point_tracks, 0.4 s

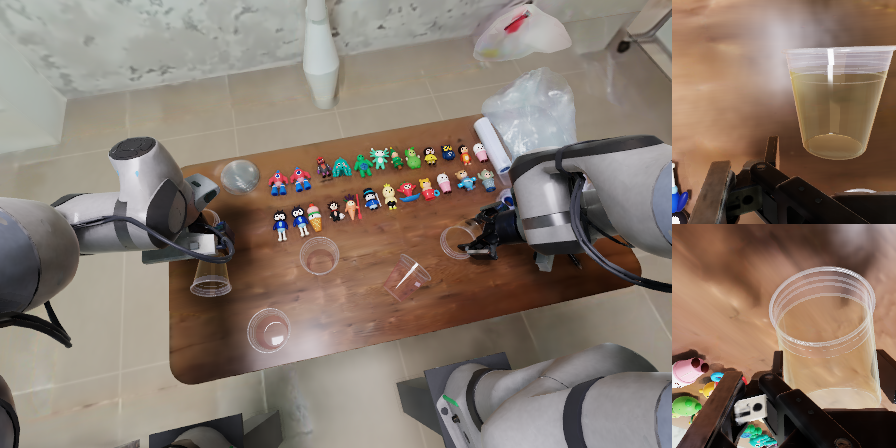R 324 27 854, -45 16 88, -39 85 -35, 70. L -303 74 811, 4 57 82, -99 15 -6, 88. Camera 852, 0 -39 -92
0: (508.1, 227.9, 0.748)
1: (469.8, 219.8, 0.869)
2: (460.6, 250.7, 0.838)
10: (189.2, 226.9, 0.712)
11: (186.0, 258.5, 0.807)
12: (231.6, 251.7, 0.814)

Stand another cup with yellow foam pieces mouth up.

0: (513.0, 225.3, 0.729)
1: (473.6, 218.2, 0.851)
2: (464.6, 249.6, 0.819)
10: (199.8, 237.7, 0.763)
11: (195.3, 266.3, 0.859)
12: (238.2, 259.8, 0.865)
